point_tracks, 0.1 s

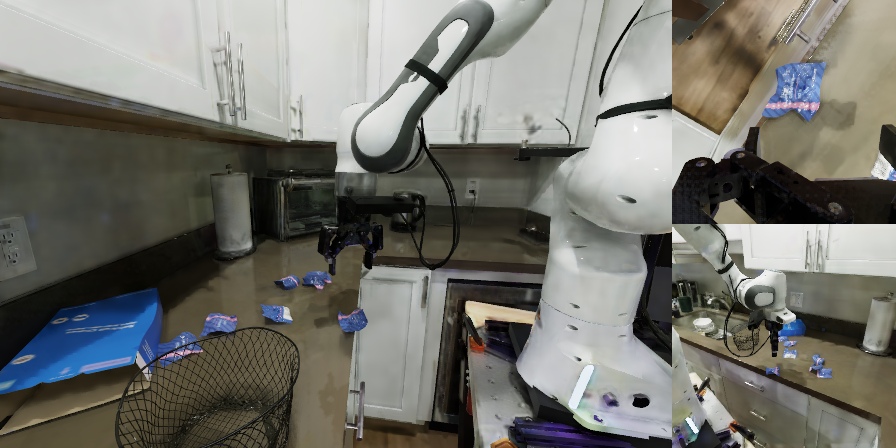R 32 105 601, -4 98 19, -88 6 -46, 88. Camera 365, 1 -97 -23
0: (353.2, 218.1, 0.579)
1: (370.7, 268.3, 0.626)
2: (328.8, 275.0, 0.576)

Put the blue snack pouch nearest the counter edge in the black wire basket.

0: (352.7, 227.1, 0.584)
1: (371.0, 275.8, 0.631)
2: (328.2, 282.7, 0.587)
